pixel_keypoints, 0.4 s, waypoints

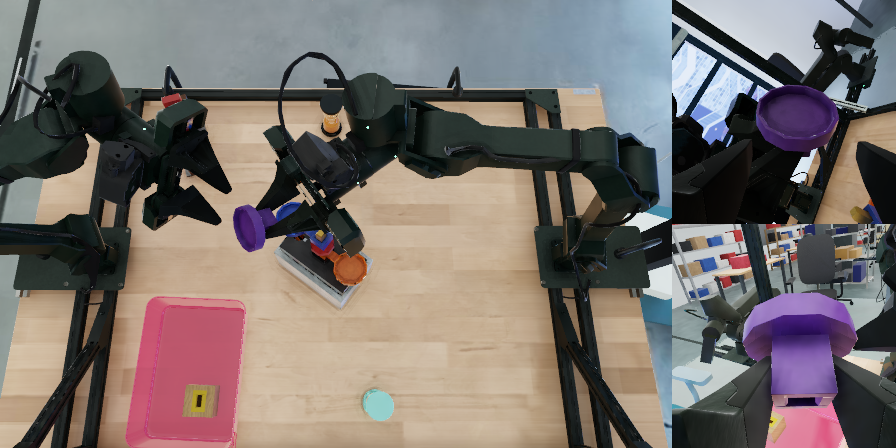R -88 -1 587, -82 57 -3, -54 -75 38, 26. L -146 -27 587, 80 59 -11, -37 64 68, 55. Camera 932, -1 -31 -95

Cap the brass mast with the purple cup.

R509418496434509505426490488 L309387499376499501386438490
